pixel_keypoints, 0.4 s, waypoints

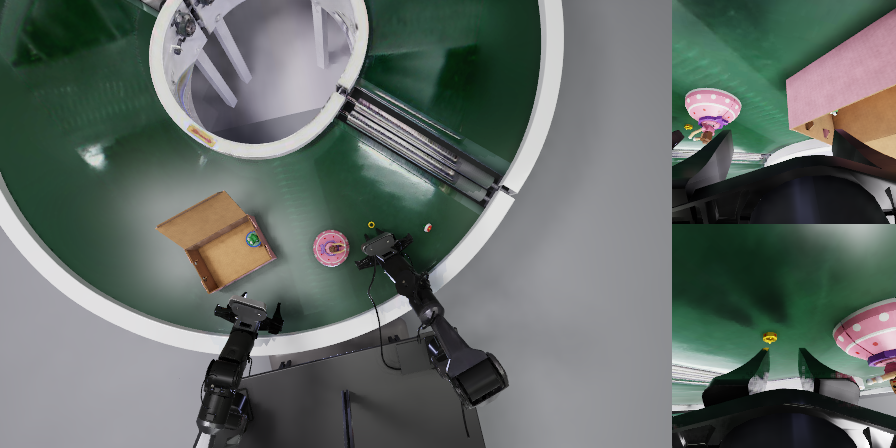R 102 33 1143, -35 -51 79, -89 45 -10, 29. L -185 195 1025, 13 -60 79, -97 -26 -4, 80. Camera 1189, 1 -4 -100

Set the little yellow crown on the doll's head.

R557554502548507498529522502 L411677500407611500444624500
